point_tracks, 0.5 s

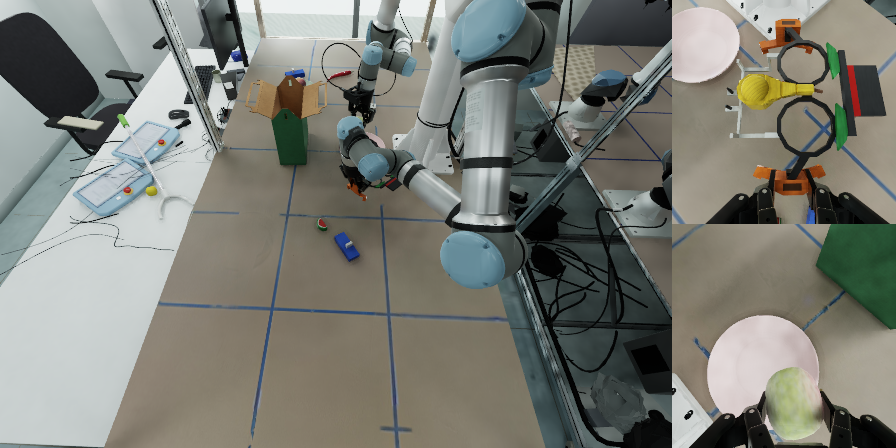R 106 -474 1381, -13 63 76, -70 -60 38, 65. L 79 -139 1109, 14 44 89, 68 61 -40, 39. Camera 996, 1 -56 -83
0: (363.4, 99.3, 1.289)
1: (365.1, 127.9, 1.364)
2: (351.9, 119.5, 1.397)
10: (354.4, 168.1, 1.002)
11: (362.5, 191.6, 1.097)
12: (351.5, 183.0, 1.121)

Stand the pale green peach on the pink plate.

0: (377.9, 112.5, 1.303)
1: (375.3, 138.4, 1.383)
2: (368.4, 133.9, 1.402)
10: (354.4, 168.1, 1.002)
11: (358.8, 188.7, 1.105)
12: (355.1, 185.8, 1.113)
